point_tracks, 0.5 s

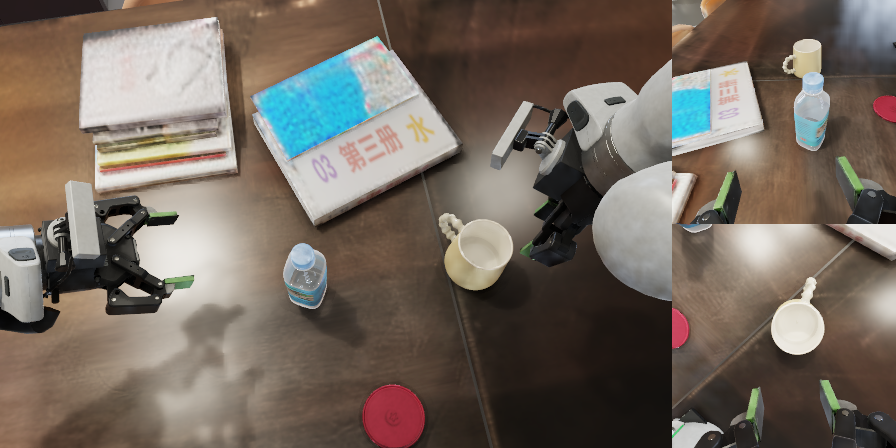R 255 12 694, -15 39 91, 45 -79 42, 56. L -195 32 709, 83 -7 55, 33 87 -38, 88. Camera 848, 0 -40 -92
0: (593.1, 191.1, 0.585)
1: (529.1, 258.2, 0.678)
2: (546.9, 209.8, 0.710)
10: (84.2, 258.6, 0.644)
11: (194.6, 286.4, 0.689)
12: (176.1, 212.7, 0.730)

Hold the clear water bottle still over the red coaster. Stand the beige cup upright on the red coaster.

0: (552.7, 199.7, 0.620)
1: (509.8, 266.3, 0.712)
2: (516.4, 221.2, 0.743)
10: (129.0, 249.5, 0.708)
11: (221.4, 294.8, 0.729)
12: (223.5, 220.8, 0.772)
